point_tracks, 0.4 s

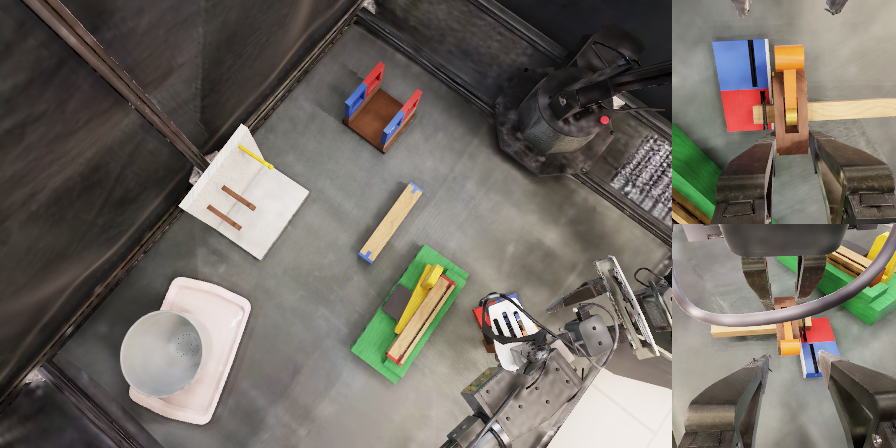R 352 155 679, -86 37 34, -34 -93 17, 36. L 262 194 698, 11 14 98, 35 92 -18, 24. Camera 766, 0 -18 -98
0: (643.3, 298.0, 0.638)
1: (566.7, 339.0, 0.675)
2: (551.8, 305.1, 0.684)
10: (520.3, 355.3, 0.580)
11: (503.3, 356.8, 0.694)
12: (492.0, 330.7, 0.702)

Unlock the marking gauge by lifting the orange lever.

0: (621.0, 297.6, 0.651)
1: (548.3, 339.6, 0.687)
2: (533.0, 306.3, 0.696)
10: (517.5, 351.1, 0.580)
11: (498.3, 345.8, 0.697)
12: (493.1, 333.9, 0.700)
